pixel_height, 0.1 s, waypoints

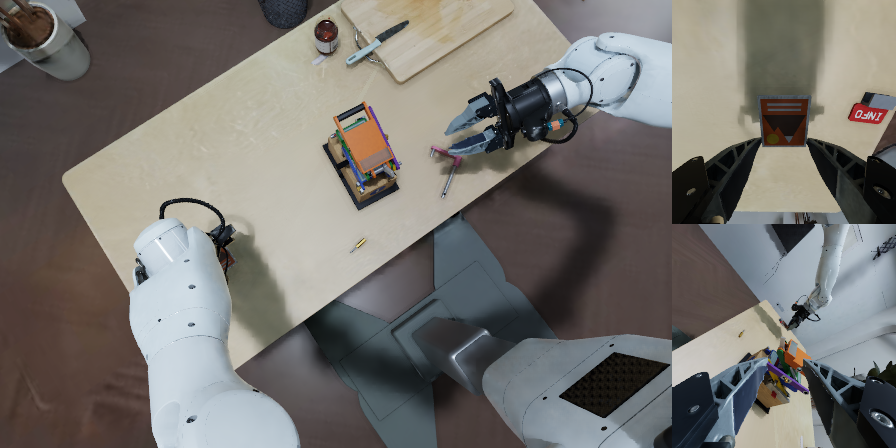R 210 686 270, -88 28 -38, -44 -79 43, 40. L -261 824 87, -12 98 15, -79 0 -61, 55. Camera 903, 0 99 17, 100 0 0

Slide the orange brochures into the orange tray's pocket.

R454147204523487494501 L221227146506504503459
